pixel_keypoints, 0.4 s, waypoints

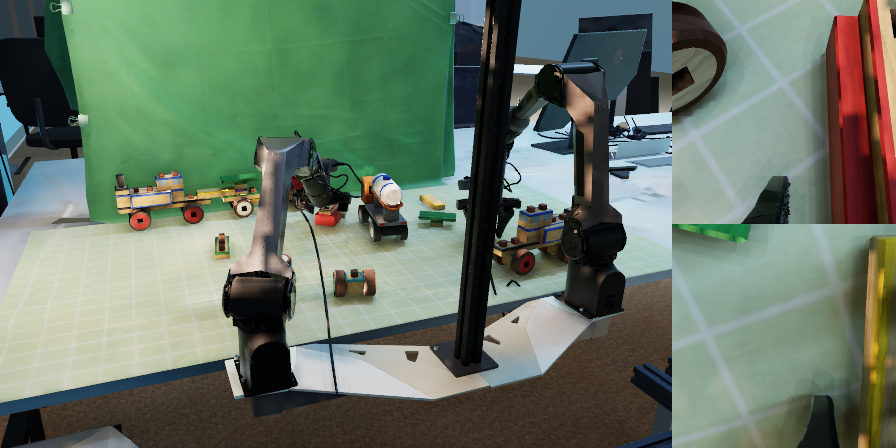R 351 18 1277, 1 93 36, 100 -2 3, 58. L -19 -37 1399, 21 42 88, 96 10 -27, 78. Camera 499, 0 -93 -36

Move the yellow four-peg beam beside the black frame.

R652442502632514502662513503 L483442502513478501475472503
